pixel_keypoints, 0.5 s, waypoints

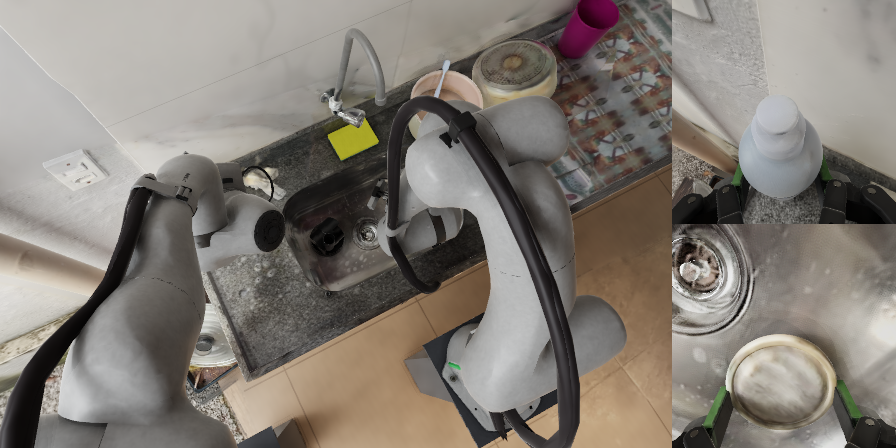R 203 4 1318, 7 33 94, 39 -88 28, 86. L -322 -67 1010, -64 -23 73, 55 -80 24, 56. Camera 1104, 0 -28 -96

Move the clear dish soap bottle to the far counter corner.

R577479503568516508577485499 L374472499355444494344465503
